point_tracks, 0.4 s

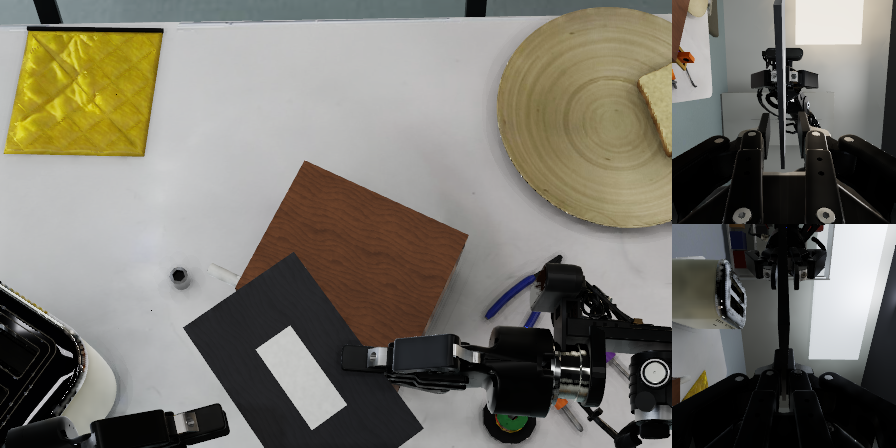R 17 115 865, -100 -7 5, -2 -33 -94, 6. L -104 166 848, 97 -25 8, 0 -33 -95, 27. Camera 1175, 0 -33 -94
0: (497.6, 369.4, 0.859)
1: (356.5, 361.8, 0.877)
2: (356.5, 355.5, 0.853)
10: (69.8, 460.4, 0.838)
11: (207.9, 417.9, 0.826)
12: (214.6, 425.8, 0.870)

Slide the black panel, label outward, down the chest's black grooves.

0: (497.5, 369.2, 0.859)
1: (356.3, 360.9, 0.874)
2: (356.3, 356.0, 0.855)
10: (59.6, 462.7, 0.838)
11: (197.4, 419.8, 0.826)
12: (204.7, 428.1, 0.871)
